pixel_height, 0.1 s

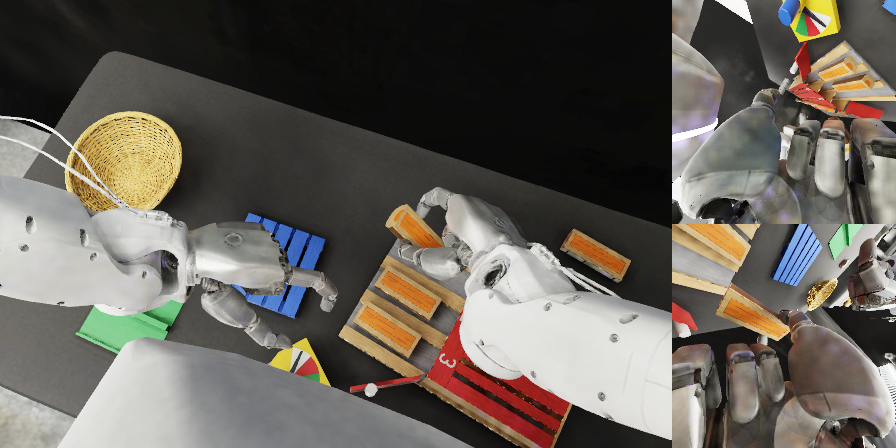R 101 675 250, -52 83 20, -52 -12 -85, 35, tips -45 -75 195, -44 -121 195, -21 -78 98, -2 -81 93, 17 -87 81. L -42 674 134, 50 72 -48, 73 -5 69, 54, tips -51 68 198, -49 131 197, -19 78 100, 0 81 94, 19 84 83. Camera 842, 0 93 36, 100 0 0

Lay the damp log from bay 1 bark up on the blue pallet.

R413227191507502516483t500500500i500500500 L309307181487494491503t500501500
